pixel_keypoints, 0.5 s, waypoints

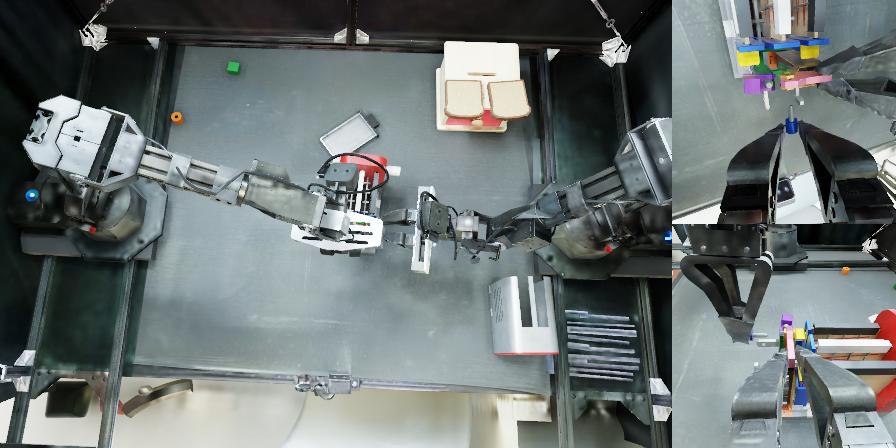R 67 7 934, -96 -6 29, 12 -97 21, 6. L 27 46 921, 28 26 93, 95 6 -30, 10. Camera 1035, -1 -26 -97

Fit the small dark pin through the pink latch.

R602513503535514502537498501 L495516501519540503508538500
